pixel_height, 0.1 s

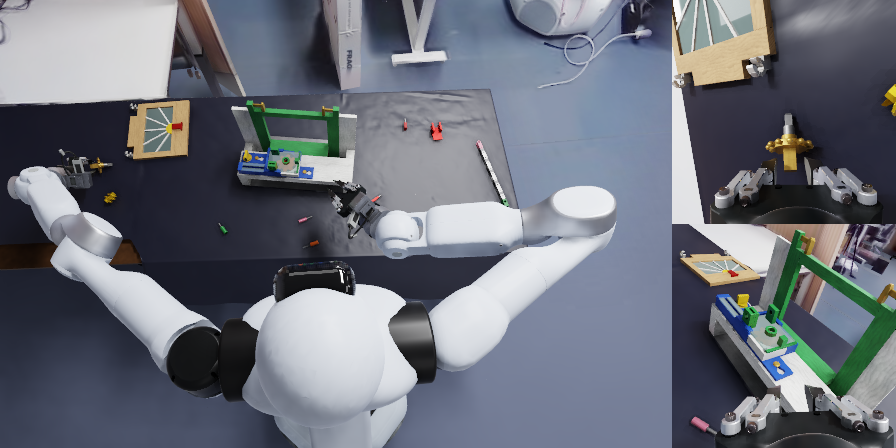R -24 993 467, -50 54 68, 65 -29 70, 25. L -797 1133 606, -12 78 61, -3 61 -79, 29. Camera 1167, -1 94 34, 100 1 0

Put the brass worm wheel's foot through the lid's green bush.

R332186174500500500501 L093167034500500500497
